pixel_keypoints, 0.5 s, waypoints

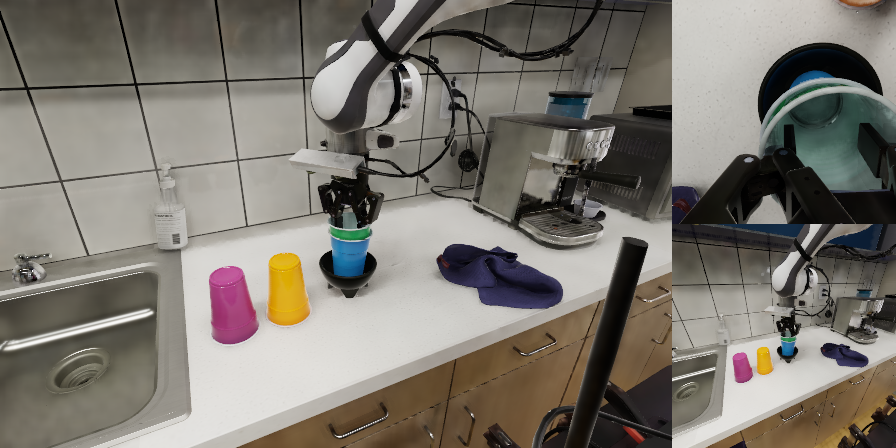R 28 18 710, 2 92 39, -82 -21 54, 49. Camera 451, -1 -90 -43

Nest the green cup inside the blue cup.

R512442507526533508497518513
